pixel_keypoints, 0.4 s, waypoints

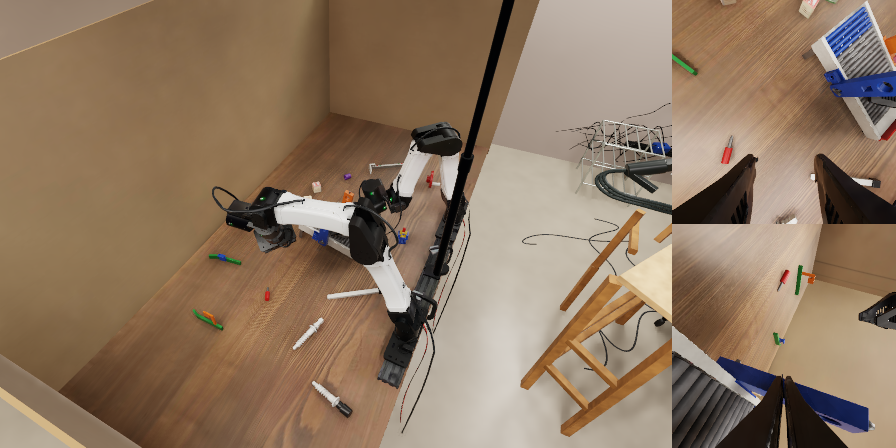R -8 28 1284, -85 52 -10, -14 -41 -90, 3. L -160 49 1127, 5 25 97, 92 -38 5, 42. Camera 1046, 0 -70 -72

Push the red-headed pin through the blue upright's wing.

R527483502497511504496506504 L425566519448559516426568523
